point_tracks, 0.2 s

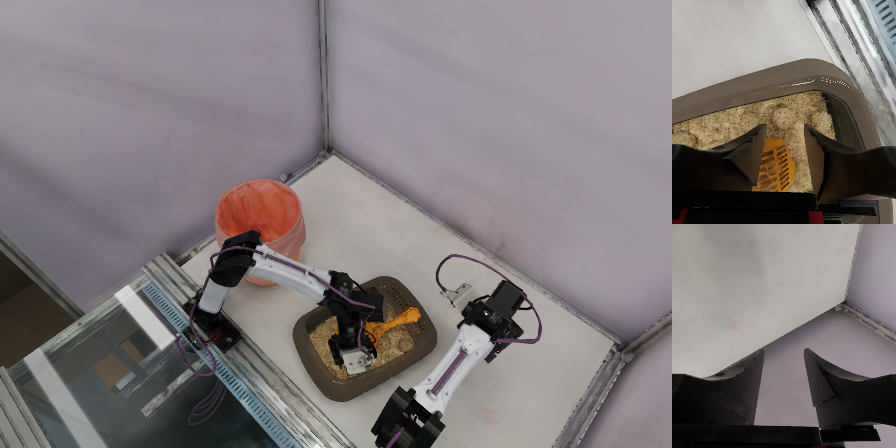R 384 277 1031, 34 29 90, 74 -67 -7, 51. L 41 358 1137, 11 96 25, -98 15 -14, 50. Camera 1200, 0 -61 -79
0: (500.8, 340.7, 0.923)
1: (489.5, 353.3, 1.033)
2: (512.9, 333.3, 1.028)
10: (347.2, 321.2, 1.107)
11: (338.6, 366.3, 1.132)
12: (365.3, 361.1, 1.142)

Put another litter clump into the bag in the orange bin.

0: (500.8, 340.8, 0.923)
1: (489.5, 353.2, 1.033)
2: (512.8, 333.3, 1.029)
10: (346.3, 329.6, 1.140)
11: (337.9, 373.3, 1.165)
12: (364.2, 368.2, 1.174)
